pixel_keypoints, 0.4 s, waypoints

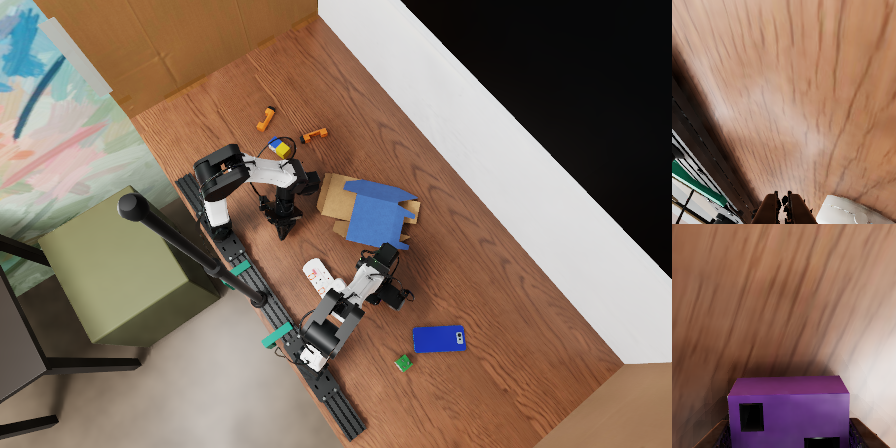R 130 214 1330, 18 42 89, -54 80 -26, 38. L -170 37 1338, -13 86 50, 77 -23 59, 0. Camera 1349, 1 -31 -95

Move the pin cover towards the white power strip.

R537587503544600498540608505 L449468500449517500444519500
